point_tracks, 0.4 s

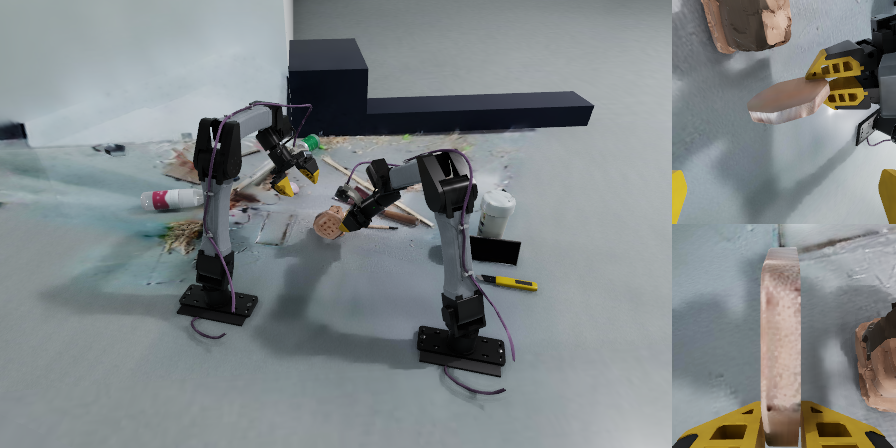R 21 5 1272, -76 52 40, 19 -40 90, 13. L -99 -110 1258, 56 79 24, 72 -33 -61, 93. Camera 850, -1 -80 -60
0: (375.3, 203.7, 1.225)
1: (342.0, 227.9, 1.258)
2: (344.0, 223.5, 1.287)
10: (277.7, 152.0, 1.230)
11: (315.5, 178.8, 1.224)
12: (289.4, 193.5, 1.292)

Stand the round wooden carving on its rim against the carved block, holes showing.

0: (374.6, 205.0, 1.233)
1: (343.2, 230.1, 1.271)
2: (344.7, 227.9, 1.289)
10: (277.1, 152.6, 1.231)
11: (314.7, 179.5, 1.225)
12: (288.4, 194.2, 1.293)
